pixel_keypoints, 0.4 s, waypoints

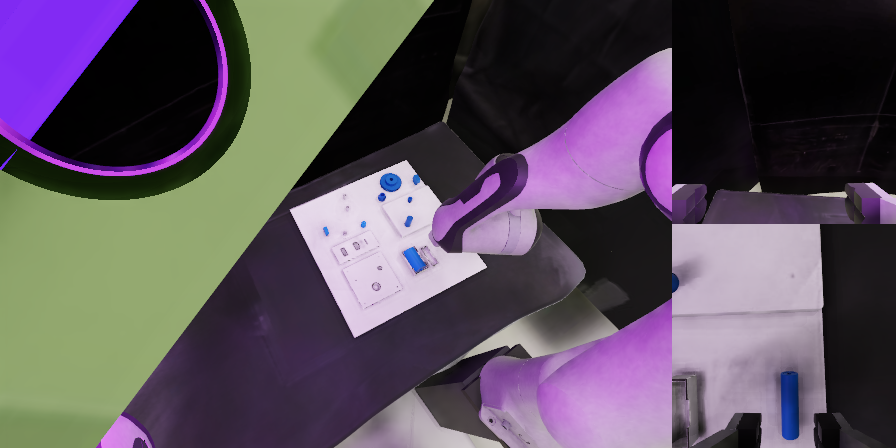R 313 25 839, -1 45 89, 91 -36 19, 30. L -303 43 337, -48 -37 79, 83 -48 28, 78. Camera 813, 0 -46 -89

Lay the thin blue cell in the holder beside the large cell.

R640483517613524513632511515 L160680494251528498149603499
